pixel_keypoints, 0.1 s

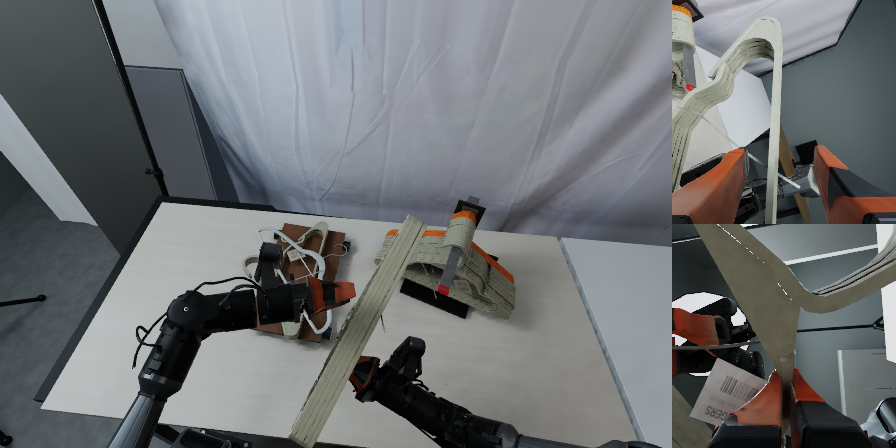R 11 239 628, -86 -49 11, -29 66 69, 4. L 11 109 556, 98 -11 17, 12 -35 -93, 50. Camera 946, 2 -66 -75

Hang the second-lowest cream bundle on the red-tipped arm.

R571756516515696529513700526 L422626523500601567489610550
